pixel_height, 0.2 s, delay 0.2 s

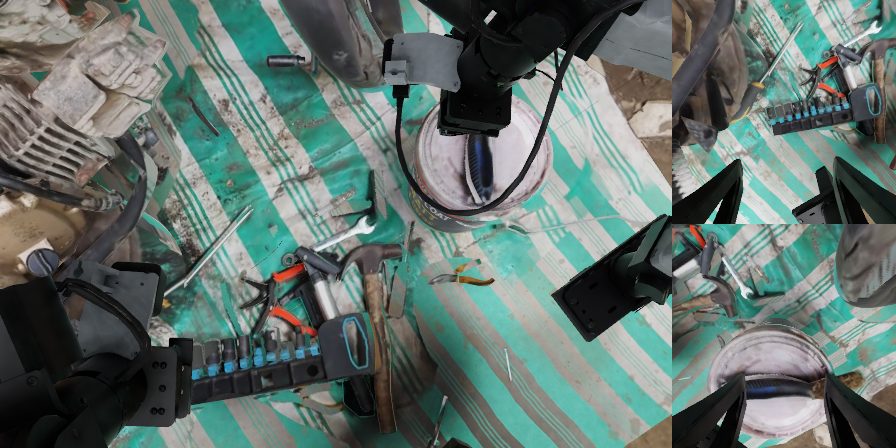R 134 558 253, -15 99 5, 9 -4 99, 58. L -187 514 -27, -6 97 24, 100 7 -4, 68. Camera 862, 0 98 20, 100 0 0

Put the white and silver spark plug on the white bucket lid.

R369145247501439485479 L196328266482549503479
